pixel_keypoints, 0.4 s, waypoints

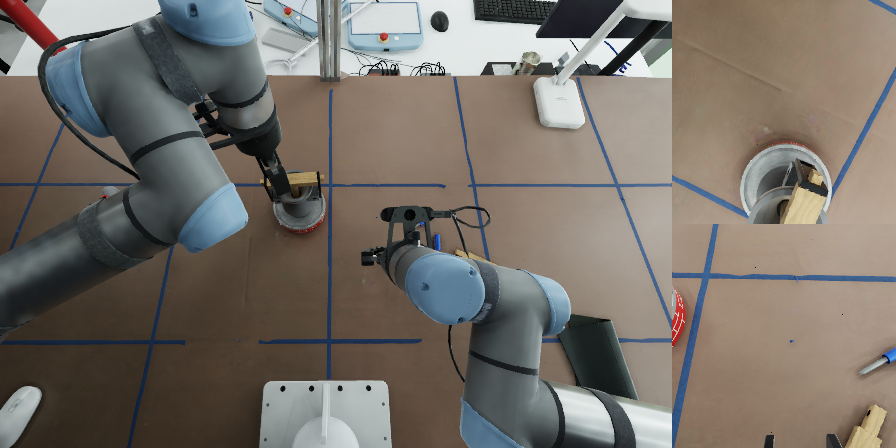R 115 59 630, -3 -5 100, 100 -2 3, 40. L -123 -97 554, -1 34 94, -46 -84 30, 88. Camera 696, 1 -35 -94

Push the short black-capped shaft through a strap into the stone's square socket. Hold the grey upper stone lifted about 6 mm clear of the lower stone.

R564611519555565514582587495 L445372560454392552457463544
